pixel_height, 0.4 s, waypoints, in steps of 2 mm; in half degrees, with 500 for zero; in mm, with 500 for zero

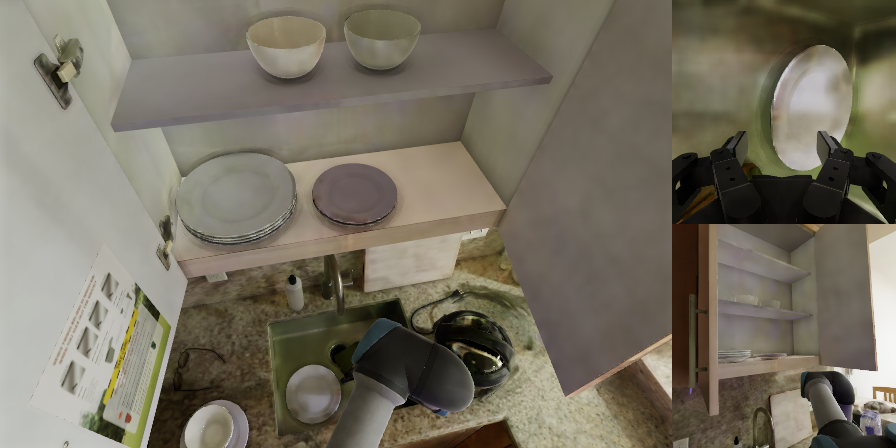R 57 1371 422, -64 76 -11, -75 -65 -14, 62. Camera 1455, 0 76 65, 100 0 0

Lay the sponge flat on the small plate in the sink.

R353372039474531476501
